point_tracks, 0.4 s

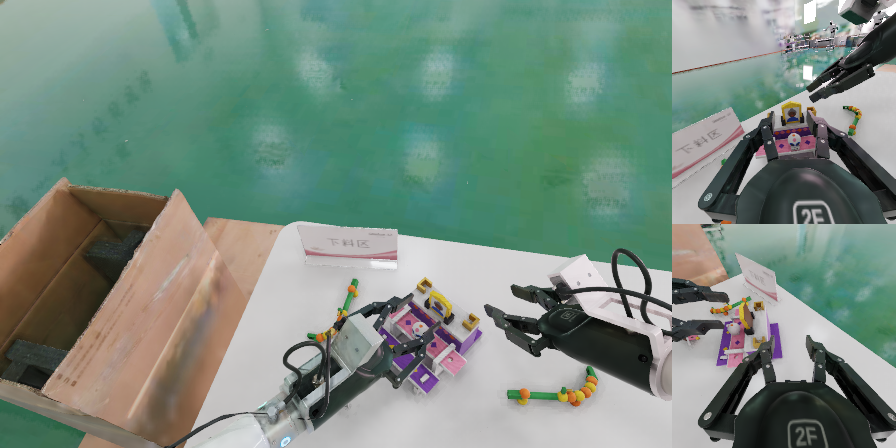R 269 124 645, -39 -13 91, 83 -47 29, 55. L 133 139 627, 78 -42 46, 62 62 -49, 55. Camera 719, -12 -64 -76
0: (573.2, 328.5, 0.535)
1: (487.0, 313.6, 0.634)
2: (520.3, 289.2, 0.656)
10: (363.6, 357.1, 0.572)
11: (439.1, 330.7, 0.609)
12: (404.6, 296.1, 0.646)

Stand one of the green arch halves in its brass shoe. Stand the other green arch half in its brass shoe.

0: (593.6, 377.6, 0.518)
1: (503.1, 333.6, 0.612)
2: (539.4, 332.5, 0.641)
10: (330.9, 326.1, 0.577)
11: (407.6, 323.9, 0.621)
12: (391.6, 276.7, 0.631)
